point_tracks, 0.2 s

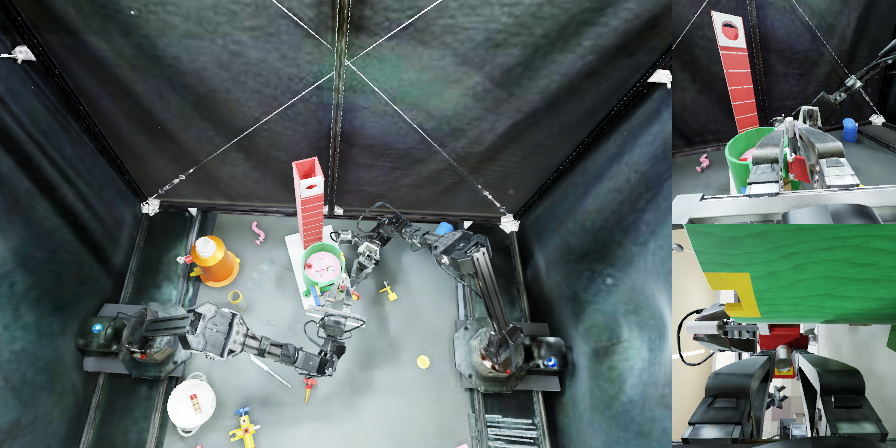R 44 171 1149, -53 74 -41, -5 46 89, 12. L 18 145 1077, 22 -95 23, 98 21 -6, 10. Camera 1226, 4 -44 -90
0: (373.1, 252.4, 1.199)
1: (352.2, 283.7, 1.135)
2: (351.2, 287.5, 1.163)
10: (332.8, 326.0, 1.050)
11: (348.7, 280.9, 1.077)
12: (337.3, 278.4, 1.078)

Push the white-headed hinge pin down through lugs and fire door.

0: (373.1, 252.3, 1.199)
1: (352.1, 284.4, 1.140)
2: (351.5, 286.7, 1.158)
10: (332.5, 326.5, 1.055)
11: (346.4, 281.2, 1.082)
12: (338.9, 279.5, 1.083)
